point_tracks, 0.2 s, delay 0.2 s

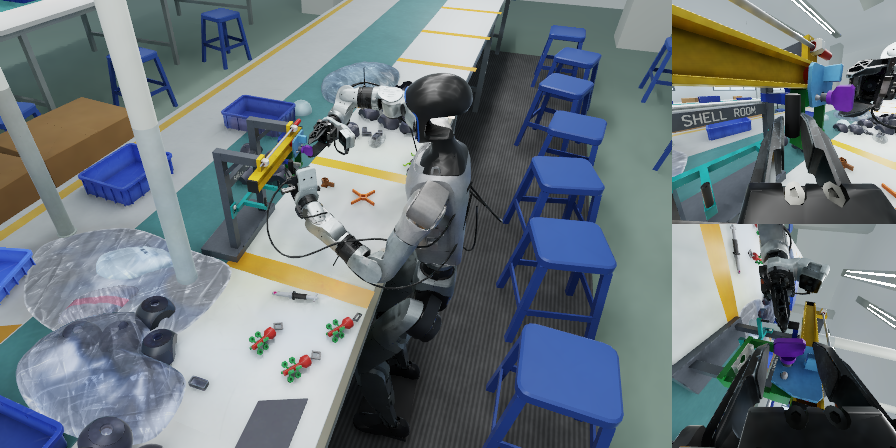R -68 -206 1267, -49 69 -53, 1 -61 -79, 45. L -121 -145 1230, -43 -78 45, 89 -28 36, 14. Camera 893, 0 -78 -63
0: (332.6, 123.5, 1.331)
1: (311.4, 157.3, 1.293)
2: (310.5, 139.7, 1.241)
10: (308.4, 204.0, 1.176)
11: (296.2, 168.0, 1.237)
12: (284.5, 170.9, 1.224)

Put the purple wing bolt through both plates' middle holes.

0: (340.4, 116.2, 1.336)
1: (318.8, 148.0, 1.296)
2: (318.4, 137.3, 1.261)
10: (308.4, 204.0, 1.176)
11: (293.8, 168.6, 1.234)
12: (286.8, 170.4, 1.227)
